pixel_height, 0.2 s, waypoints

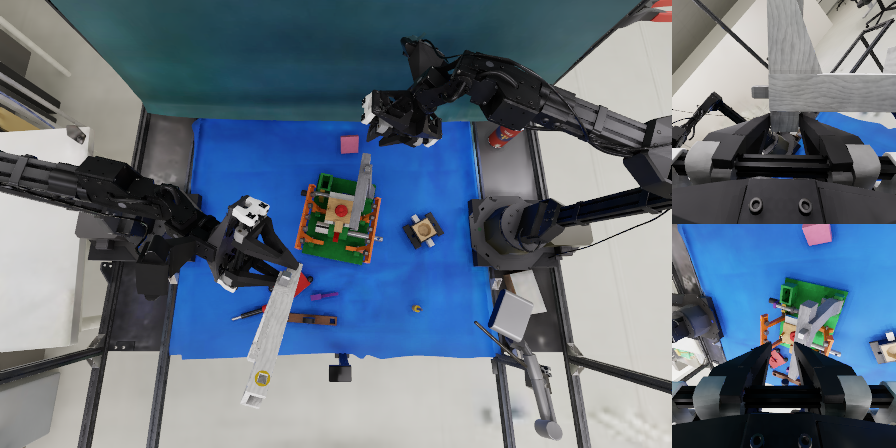R 92 517 281, -43 90 2, 90 43 -7, 25. L -63 414 15, 87 1 -49, -35 71 -61, 30. Camera 801, 2 98 21, 100 -2 0

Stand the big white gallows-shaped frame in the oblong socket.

R377140284500499501501 L296221435504492480470
